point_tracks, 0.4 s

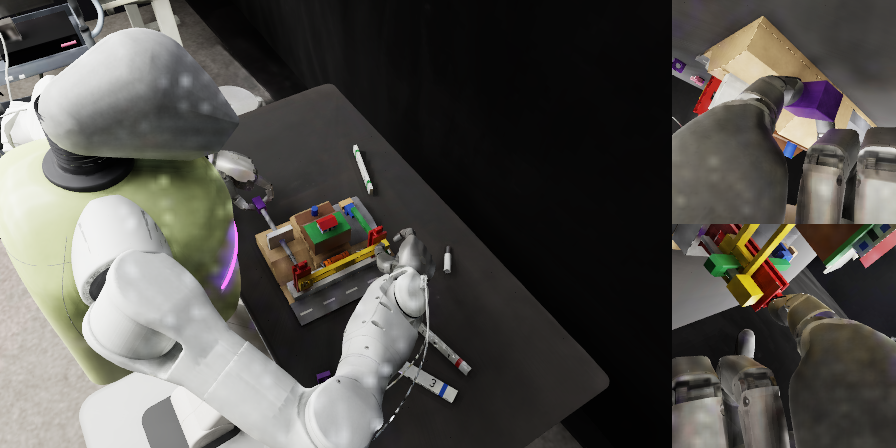R 121 43 1094, -32 -16 93, -89 38 -24, 24, tips -41 -76 199, -37 -107 197, -20 -74 103, 1 -77 96, 20 -84 87. L -195 -49 1232, 38 79 47, 80 -54 25, 20, tips -43 78 197, -42 107 198, -20 74 102, 0 76 96, 18 82 86. Camera 1023, 0 -60 -80
0: (414.6, 254.7, 0.982)
1: (398.0, 239.2, 1.099)
2: (381.0, 246.8, 1.089)
3: (-0.041, -0.076, 0.199)
4: (-0.037, -0.107, 0.197)
5: (-0.020, -0.074, 0.103)
6: (0.001, -0.077, 0.096)
7: (0.020, -0.084, 0.087)
10: (236.6, 164.5, 1.175)
11: (265.9, 200.5, 1.238)
12: (252.5, 208.9, 1.227)
13: (-0.043, 0.078, 0.197)
14: (-0.042, 0.107, 0.198)
15: (-0.020, 0.074, 0.102)
16: (0.000, 0.076, 0.096)
17: (0.018, 0.082, 0.086)

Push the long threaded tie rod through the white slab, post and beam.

0: (414.6, 254.9, 0.982)
1: (398.4, 239.1, 1.100)
2: (380.6, 247.1, 1.089)
3: (-0.041, -0.077, 0.199)
10: (237.5, 166.3, 1.172)
11: (263.4, 204.4, 1.231)
12: (256.8, 208.5, 1.226)
14: (-0.042, 0.108, 0.198)
